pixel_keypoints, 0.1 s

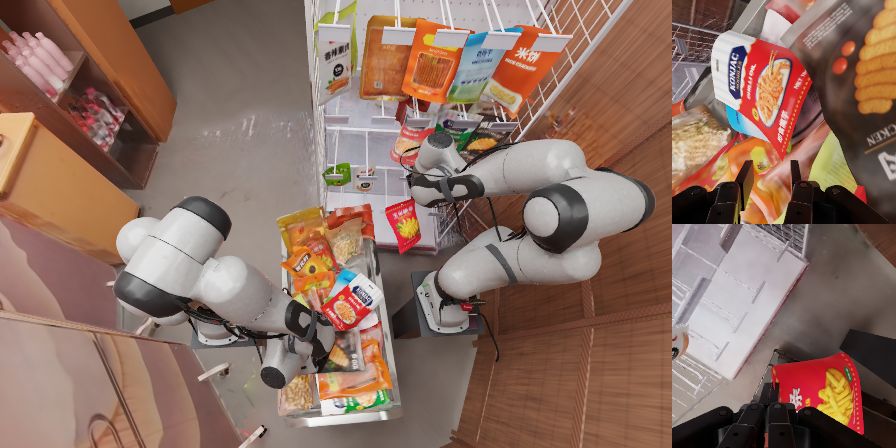R 303 -105 1196, 3 38 92, 49 80 -35, 2. L -58 339 1098, 28 -11 95, -39 89 22, 35. Camera 1275, 1 -42 -91

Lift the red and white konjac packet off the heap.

R587439534581458530583462533 L470665500481650499486634501
